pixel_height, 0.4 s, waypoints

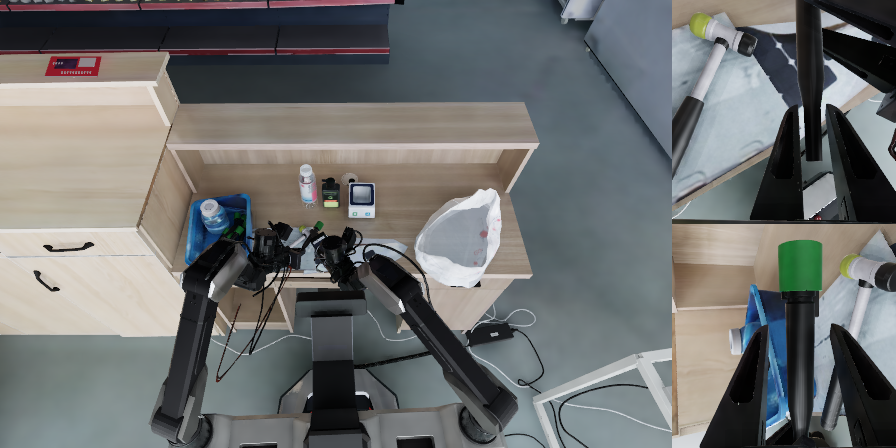R -84 1026 634, -44 32 84, 32 93 -19, 34. L -125 1026 580, 55 58 60, 83 -28 -49, 15. Camera 1153, -1 83 55, 100 2 0

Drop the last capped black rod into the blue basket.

R347241161503487473501 L278248137499502505485
